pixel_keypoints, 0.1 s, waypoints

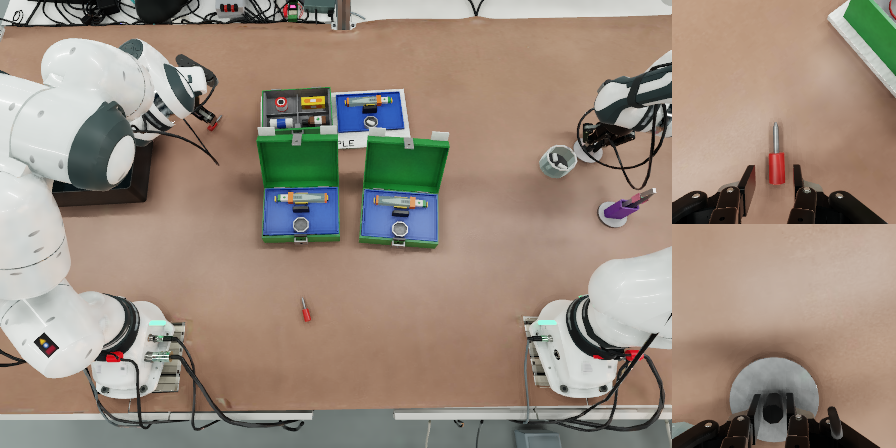R 734 -221 1148, 1 34 94, 98 17 -7, 25. L -376 -306 1167, 15 13 98, 83 53 -20, 35. Camera 1034, -1 -35 -94

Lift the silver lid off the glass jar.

R780348499743383500764387499 L351318499381352499364336500
